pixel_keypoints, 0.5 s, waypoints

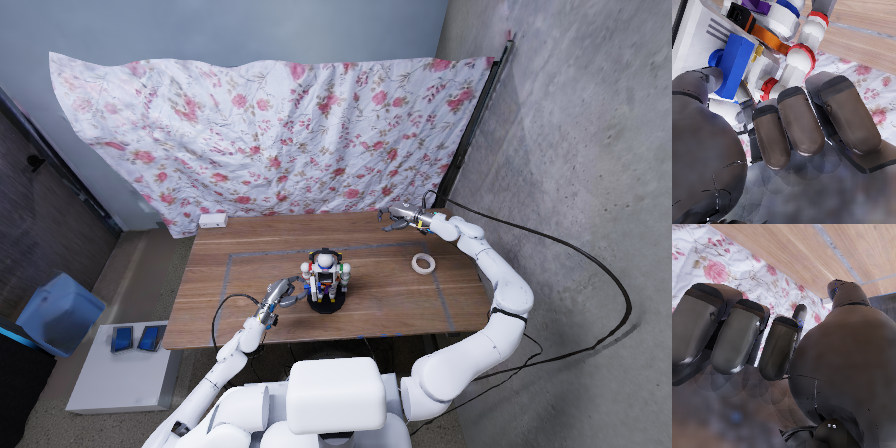R 191 1 1209, -53 49 69, 23 87 -44, 30, tips -46 -135 236, -45 -175 240, -20 -140 138, -1 -142 133, 16 -149 128. L -113 250 1142, 83 16 54, -25 -75 61, 9, tips -79 152 209, -80 176 215, -43 152 124, -25 150 119, -8 162 111. Camera 1284, 1 -65 -76

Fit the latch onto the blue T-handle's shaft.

R566478500544491502548510498t500500500i500500500 L446600491473594495474600502t500499500i500500500m500500500
